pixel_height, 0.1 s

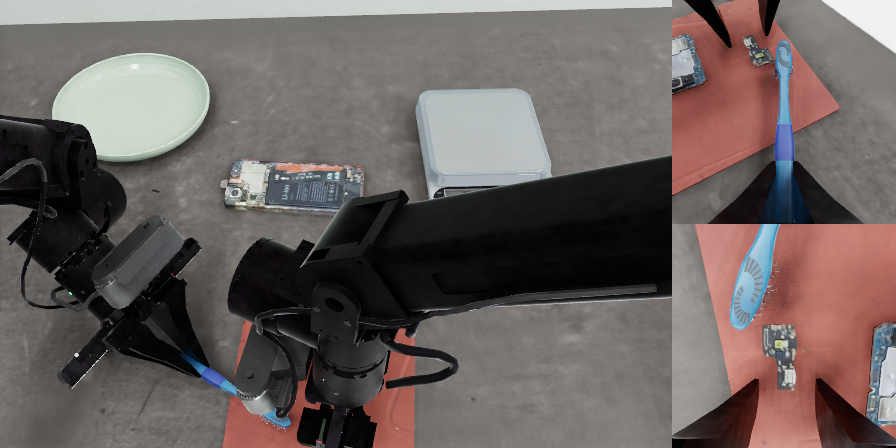R 8 597 257, -3 100 0, 21 1 98, 33. L -134 580 304, 66 64 -40, -53 1 -85, 9. Camera 612, 0 78 63, 100 0 0

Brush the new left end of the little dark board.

R345419015500500500501 L192363032500500500491
